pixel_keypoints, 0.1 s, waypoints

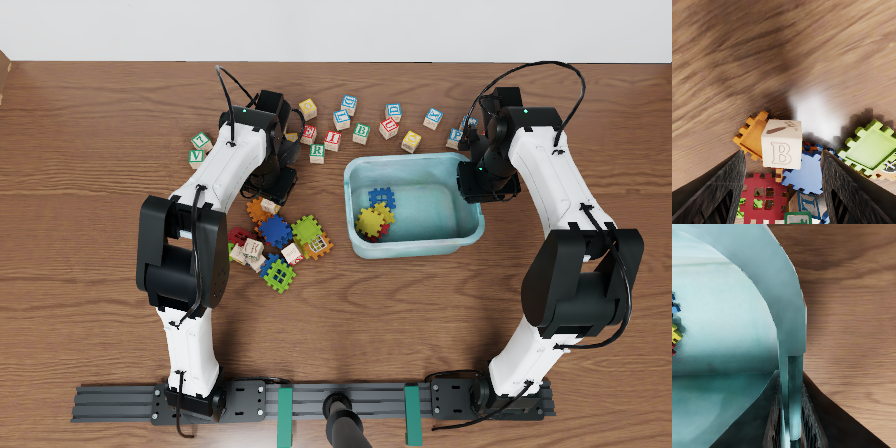R 265 -50 865, -3 36 93, 100 -6 5, 13. L -132 -59 908, -2 35 94, 92 38 -12, 54. Camera 893, 2 -35 -94

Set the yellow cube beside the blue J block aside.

R659416500630462500644461499 L428421516451472514421453513
